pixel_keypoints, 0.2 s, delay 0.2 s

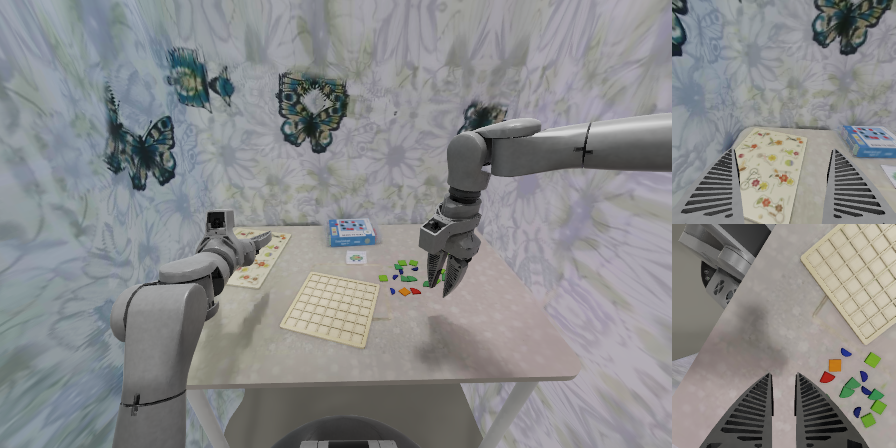R 254 153 661, 1 86 51, -56 -42 71, 30. L -240 33 716, -9 -18 98, 99 -6 8, 119. Base. Camera 581, -1 -86 -51

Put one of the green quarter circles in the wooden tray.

R613534500613604496594584504 L397536500 B519506500
